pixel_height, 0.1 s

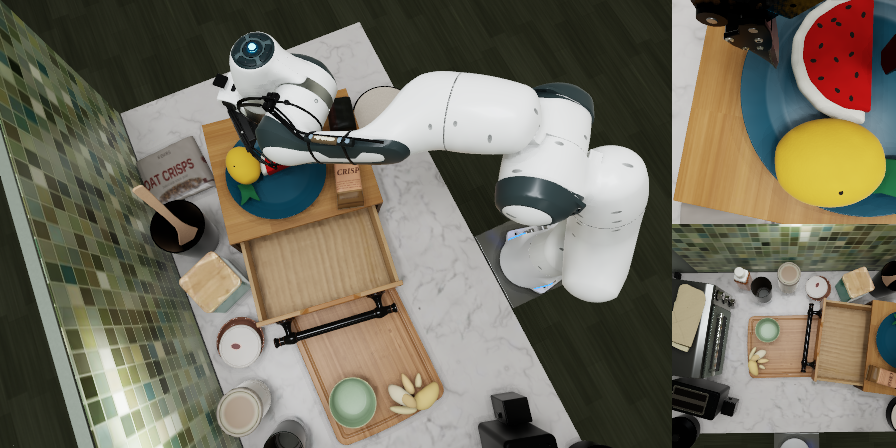R -143 949 413, 0 100 0, 42 0 -91, 89. Camera 1127, 1 97 23, 100 -1 0

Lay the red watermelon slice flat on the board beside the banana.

R280152156500500500499
